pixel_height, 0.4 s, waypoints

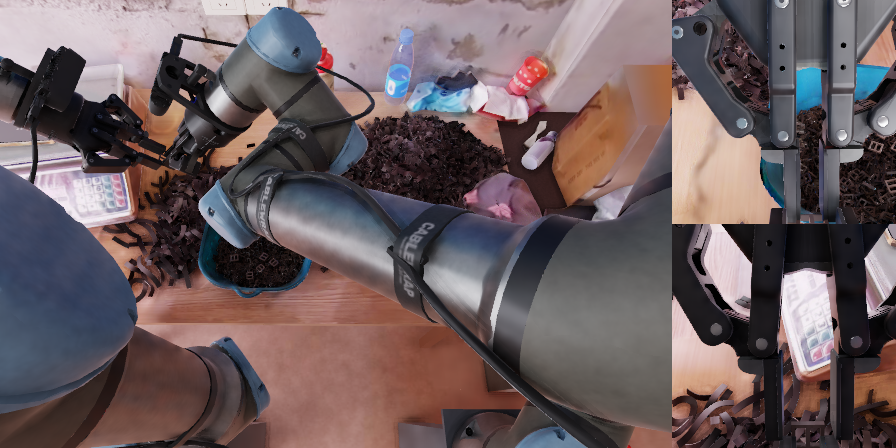R -262 517 371, -71 71 0, 0 1 100, 13. L -288 510 371, 70 71 -1, 0 -1 -100, 26. Camera 750, 1 90 44, 100 -1 0

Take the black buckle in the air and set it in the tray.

R173158232500500500489 L155155240500500500474
